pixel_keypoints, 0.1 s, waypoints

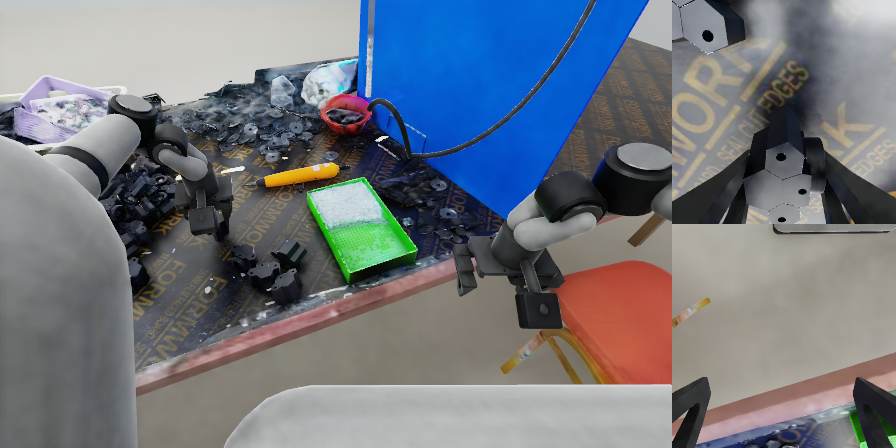R 244 103 524, 1 69 73, -100 0 1, 90. L -247 0 682, 0 71 70, -96 19 -19, 40. Base. Camera 537, 1 -69 -72

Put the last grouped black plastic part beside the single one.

R684523500688597500619597500 L358408469366485479387480474 B500500500
